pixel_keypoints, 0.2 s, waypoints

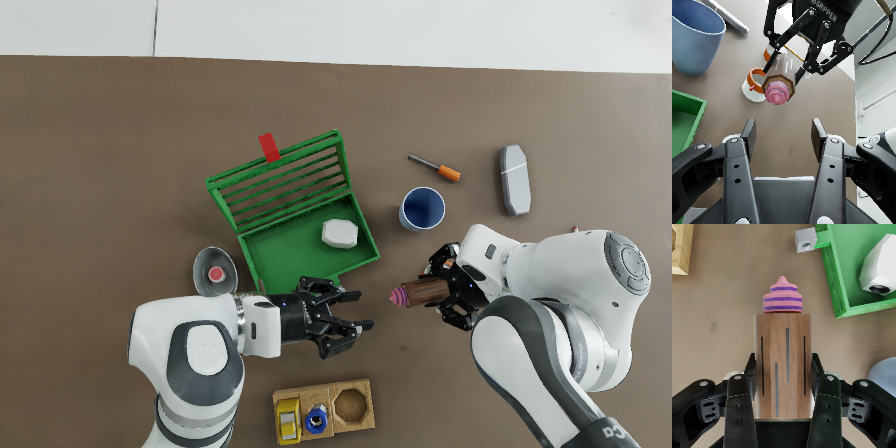R 163 115 757, -42 22 88, -19 -97 15, 45. L 42 143 717, 88 0 47, 33 70 -64, 54. Camera 875, 2 -15 -99

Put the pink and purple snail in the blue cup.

R648594489598616491593595482 L476629507553649497534592504
